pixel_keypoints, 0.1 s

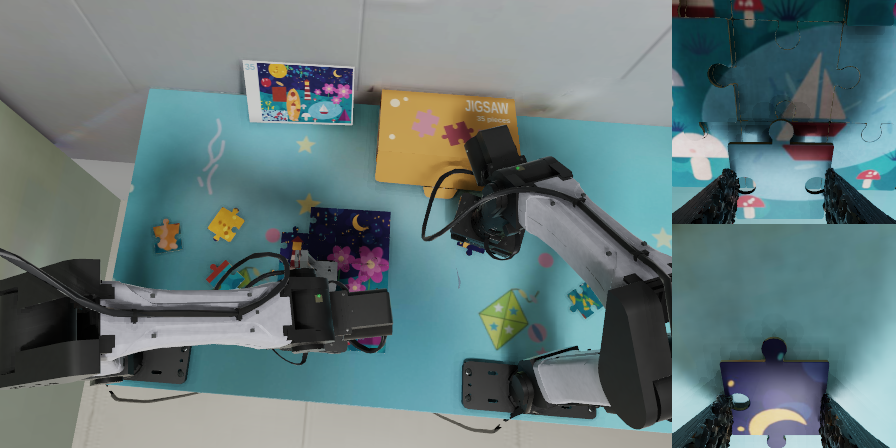R 226 22 866, -1 27 96, 94 33 -9, 44. L -34 162 808, -1 27 96, 100 6 -1, 43. Camera 854, 0 -27 -96

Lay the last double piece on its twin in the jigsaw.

R660489500621511500655529500 L475649510496660509462656509
